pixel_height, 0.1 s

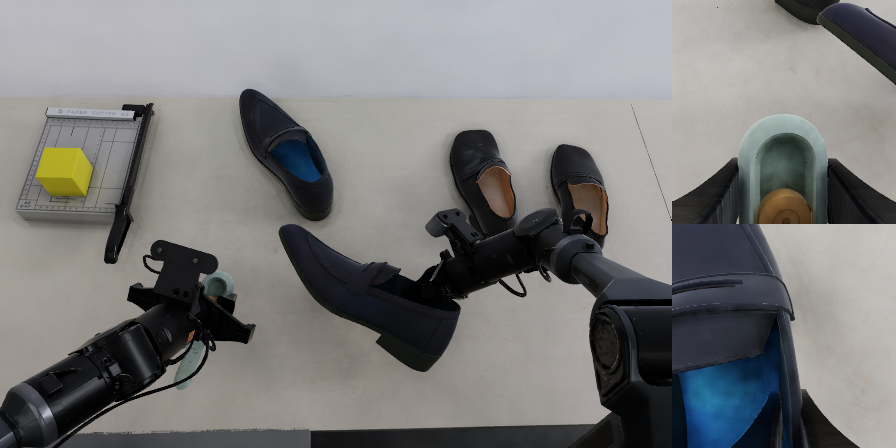R 147 773 291, -70 71 -8, 60 65 47, 7. L -143 702 256, 20 79 58, 94 1 -33, 42. Camera 859, 3 88 47, 100 -4 0

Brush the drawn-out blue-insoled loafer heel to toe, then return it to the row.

R405299078492496514493 L232295164504502505458
